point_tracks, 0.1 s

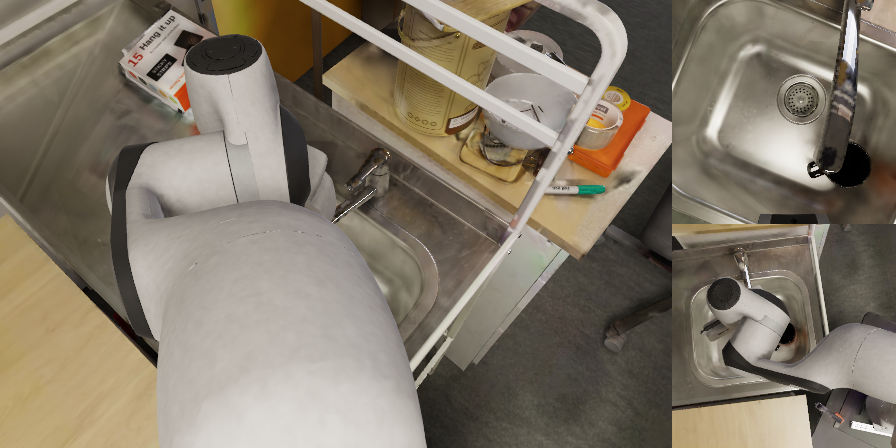R -100 -11 719, 1 51 86, 95 26 -16, 0. Camera 837, -1 -51 -86
0: (250.1, 162.2, 0.615)
1: (256.1, 213.9, 0.720)
2: (269.8, 217.7, 0.717)

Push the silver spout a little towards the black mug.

0: (249.6, 160.1, 0.621)
1: (255.8, 211.5, 0.727)
2: (269.1, 215.7, 0.723)
